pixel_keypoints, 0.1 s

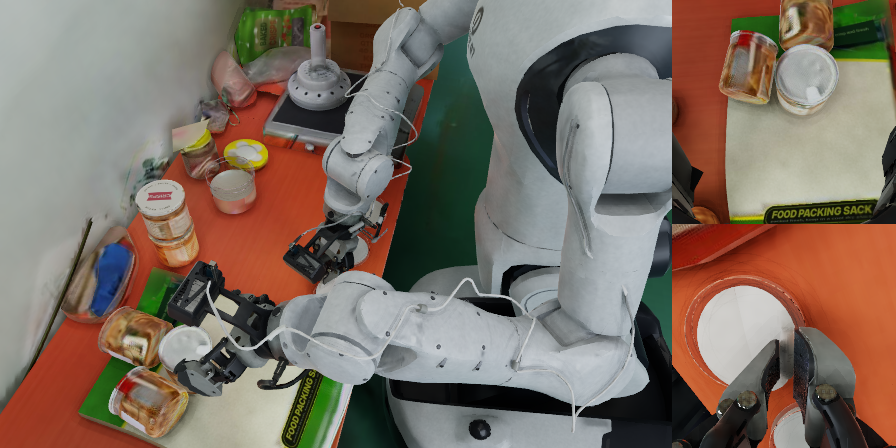R -22 103 1041, -24 82 53, -75 -50 43, 8. L -169 153 738, -77 17 62, 34 -71 62, 120. Camera 892, 0 -65 -76

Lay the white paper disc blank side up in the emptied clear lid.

R505510502494590503486582500
